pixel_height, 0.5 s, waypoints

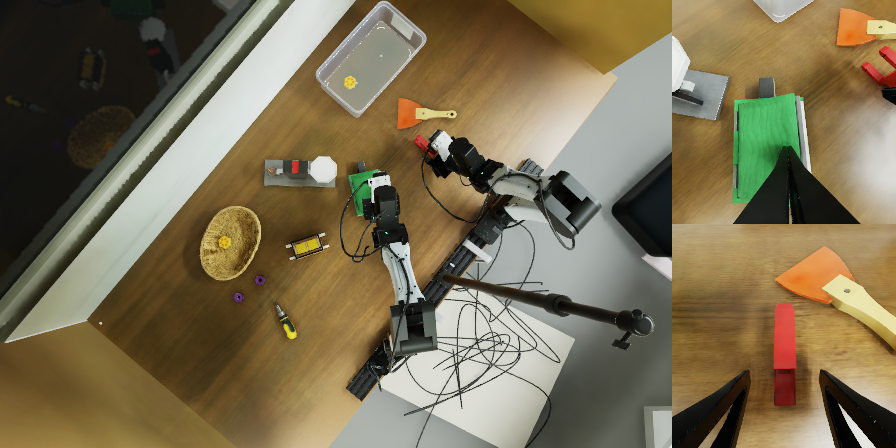R 298 1396 303, -48 76 44, 68 0 73, 65. L 119 1334 170, -9 80 59, 99 -2 17, 0. Camera 1424, 0 100 6, 100 0 0

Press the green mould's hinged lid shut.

R432152023499500499501 L375195064495496501500
